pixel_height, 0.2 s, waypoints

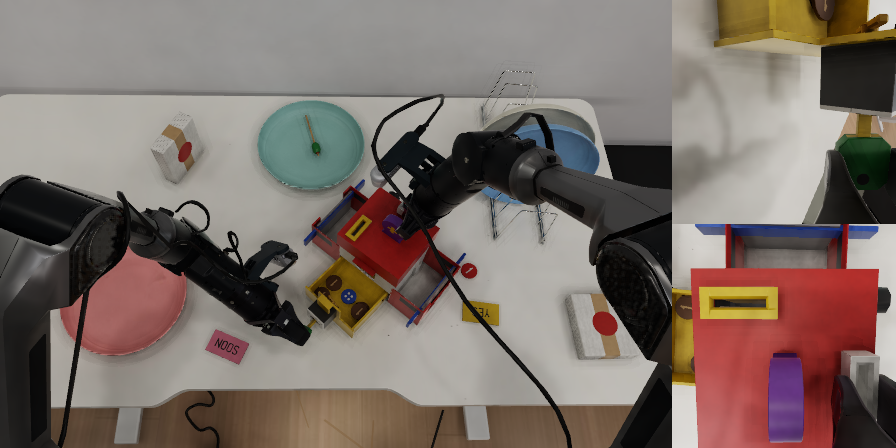R 132 712 373, -21 96 17, 63 0 78, 15. L -43 794 211, 67 64 -37, 48 -76 -44, 27. Camera 854, 2 90 44, 100 -2 0

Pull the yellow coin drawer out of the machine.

R414214140499501500485 L288345063499501499473
